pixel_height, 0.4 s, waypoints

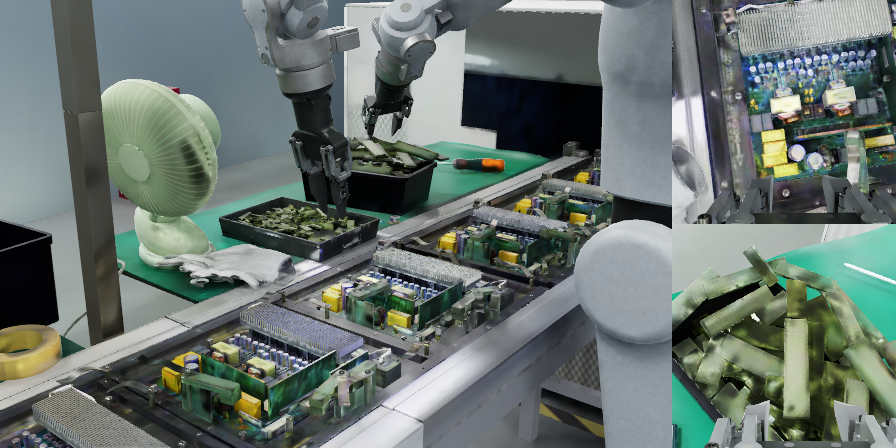R 90 290 1481, -9 74 67, 95 -14 27, 46. L -4 306 1015, 18 97 15, 66 -1 -75, 36. Camera 449, 0 31 95, 100 0 0

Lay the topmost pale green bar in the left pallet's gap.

R379134158501501500499 L320195162505503496508
